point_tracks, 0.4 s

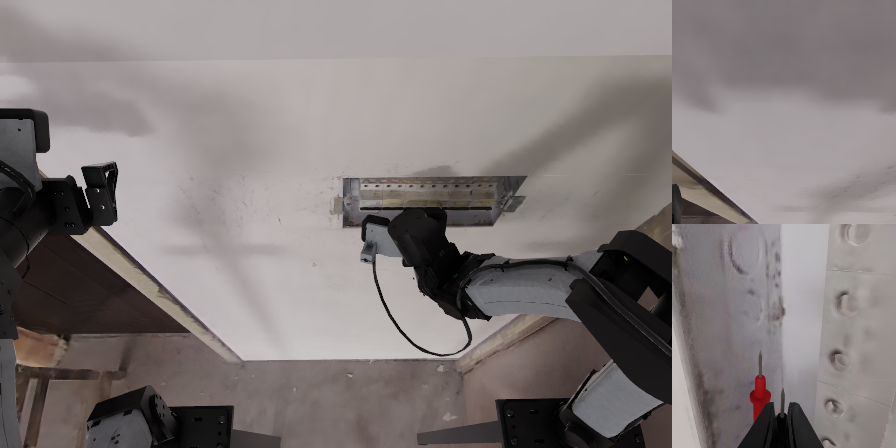R 139 -19 839, -3 -53 85, -2 -85 -53, 7. L -317 -62 562, -1 -54 84, 100 -1 1, 98. Camera 790, -1 -42 -91
0: (428.2, 252.8, 0.737)
1: (414.7, 220.0, 0.846)
2: (415.7, 206.6, 0.831)
10: (9.4, 226.6, 0.461)
11: (117.4, 171.0, 0.562)
12: (16.4, 172.1, 0.561)

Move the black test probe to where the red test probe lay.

0: (391.5, 255.2, 0.746)
1: (383.7, 219.7, 0.852)
2: (384.1, 209.3, 0.840)
10: (9.5, 226.7, 0.461)
11: (117.4, 171.0, 0.562)
12: (16.4, 172.1, 0.561)
